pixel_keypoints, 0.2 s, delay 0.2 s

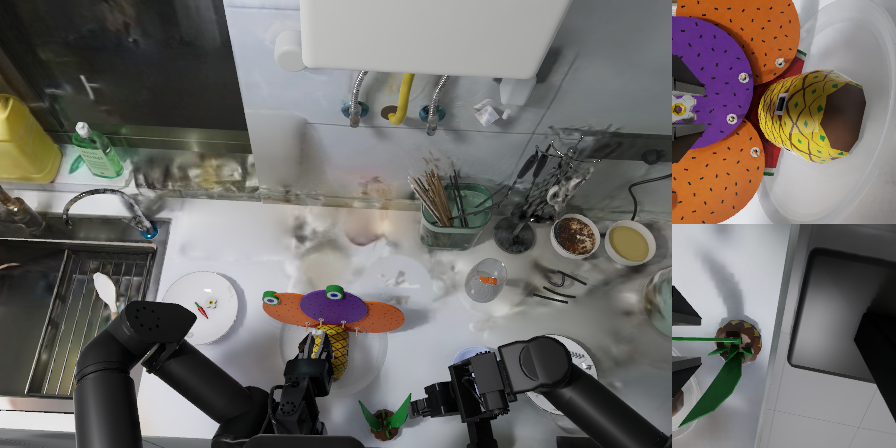R 163 359 1086, -44 46 77, -88 -7 -47, 24. L -37 238 1141, 16 -53 83, -97 7 24, 22. Camera 1252, 2 -45 -89

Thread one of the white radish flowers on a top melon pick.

R621756500591775499575778501 L471742507478675504488675509
